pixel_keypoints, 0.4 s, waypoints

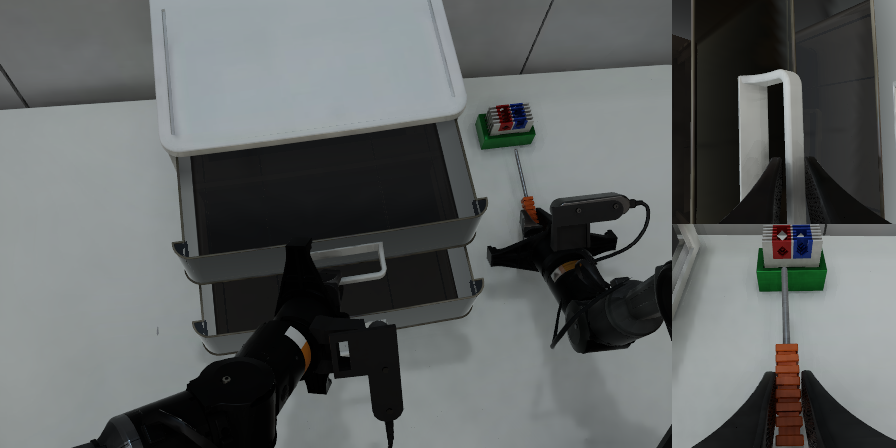R 269 -6 972, -11 -53 84, 99 -12 6, 14. L -5 63 749, 28 -40 87, 11 92 39, 12. Camera 950, 0 -39 -92

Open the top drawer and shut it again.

R720516513680457517694454516 L458686500497608499495575502
